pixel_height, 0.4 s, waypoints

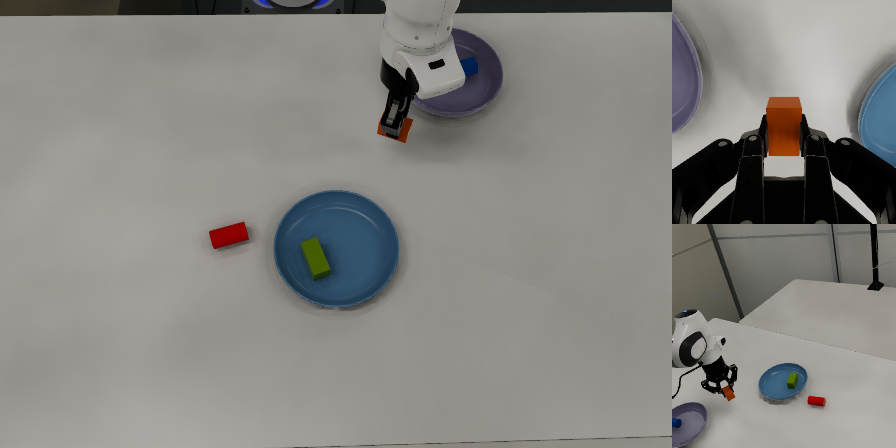R 114 766 516, -1 100 -4, -36 -4 -93, 30. Camera 859, 2 91 40, 100 -2 0

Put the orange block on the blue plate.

R366203091505496499470
